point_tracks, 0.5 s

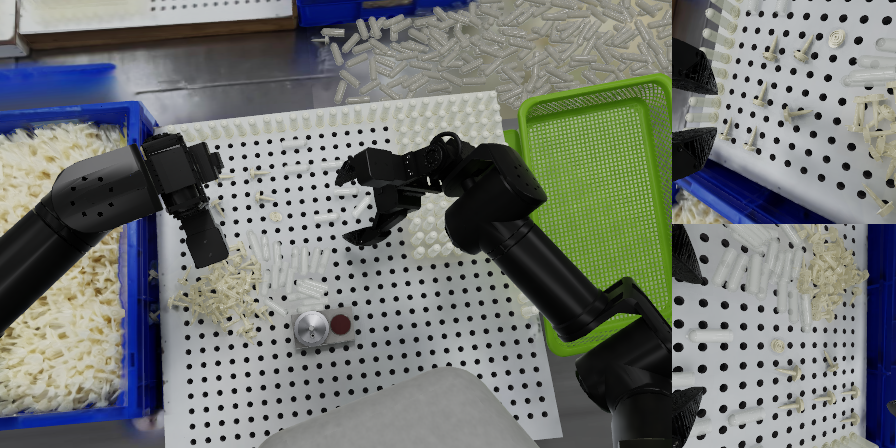R 4 -22 985, -65 25 72, -13 -97 22, 89. L -225 -90 926, -11 -10 99, -94 34 -7, 29. Camera 998, 0 -22 -97
0: (387.6, 190.7, 0.899)
1: (342.4, 241.6, 0.973)
2: (334.0, 181.3, 0.997)
10: (187.2, 169.6, 0.807)
11: (183.4, 173.9, 0.924)
12: (212.2, 163.9, 0.927)

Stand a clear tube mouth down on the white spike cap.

0: (383.9, 194.5, 0.921)
1: (338.0, 228.0, 1.002)
2: (334.0, 200.3, 1.013)
10: (187.4, 169.7, 0.807)
11: (183.2, 174.0, 0.924)
12: (212.6, 163.8, 0.928)
